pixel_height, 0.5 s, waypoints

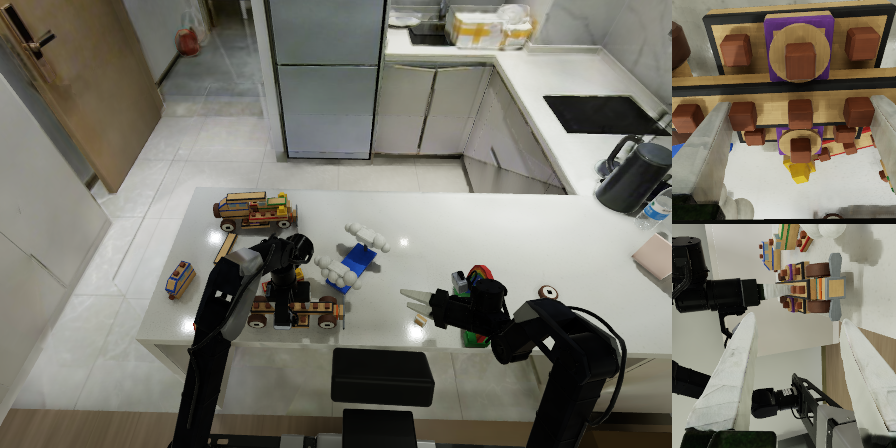R 183 788 414, -83 30 46, 30 95 -7, 49. L -115 860 435, 1 100 0, -100 1 1, 77. Camera 957, 0 77 64, 100 -1 0

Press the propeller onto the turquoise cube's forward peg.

R408299168501500500501 L291311068499500502459
